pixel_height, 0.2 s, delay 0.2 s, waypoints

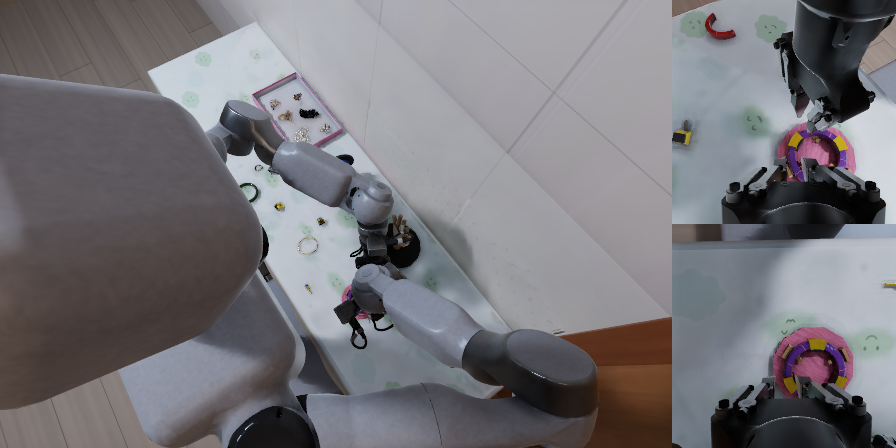R 91 1042 168, 5 100 2, -55 0 84, 22. L 103 1028 222, 6 87 -50, -100 2 -9, 16. Camera 1105, 0 93 38, 100 0 0

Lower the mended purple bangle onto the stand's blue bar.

R367307063498510505499 L373289077500500500501
